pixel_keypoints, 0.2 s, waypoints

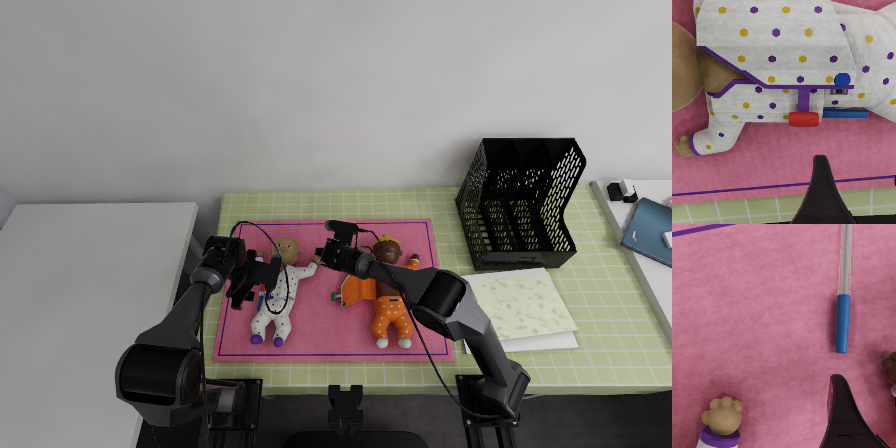R 26 91 983, 13 11 99, 98 16 -14, 31. L -211 164 865, 2 51 86, -13 85 -51, 40. Camera 934, -2 -53 -85

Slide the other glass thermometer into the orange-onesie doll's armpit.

R500546506499543505514548506 L404569499413616498420579502
